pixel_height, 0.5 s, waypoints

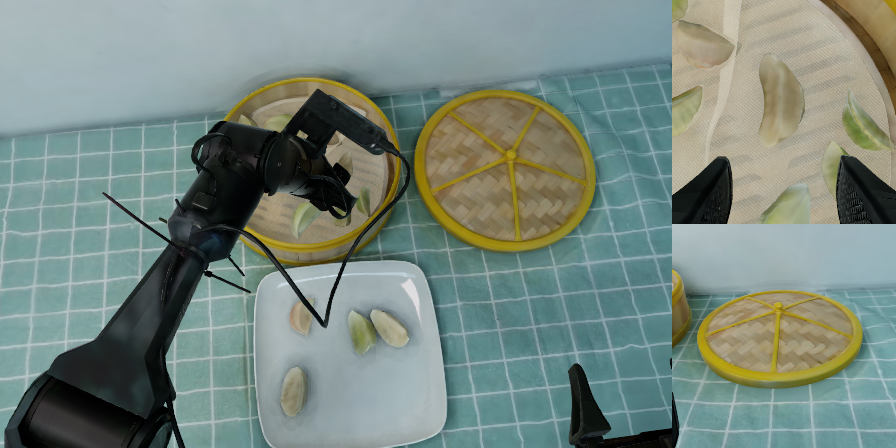R 295 604 76, -12 22 97, 99 1 12, 99. L -19 669 330, 27 89 37, 79 2 -61, 43. Camera 773, 0 93 36, 100 0 0

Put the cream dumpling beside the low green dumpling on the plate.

R630372168500500500500 L323168110502499498499
